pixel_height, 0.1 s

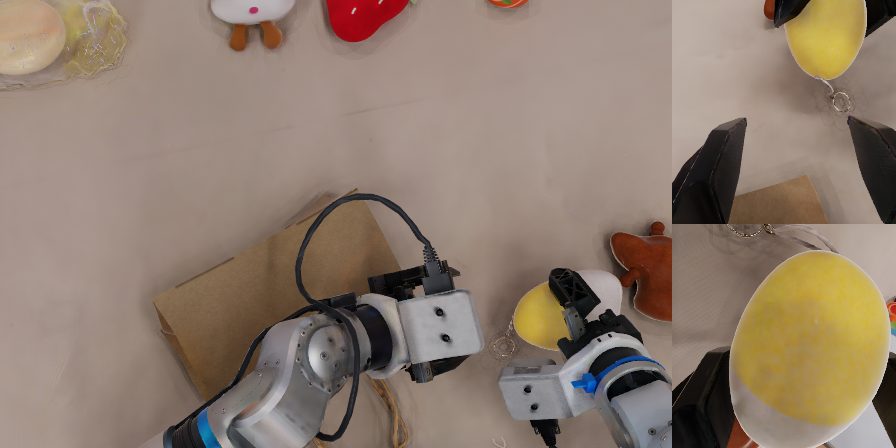R 208 758 198, -15 69 71, -37 -70 61, 64. L 105 724 186, 74 58 35, 22 28 -93, 56. Camera 817, 0 94 35, 100 0 0

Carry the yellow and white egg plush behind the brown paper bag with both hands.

R565307058501498499461 L467314087501503502499
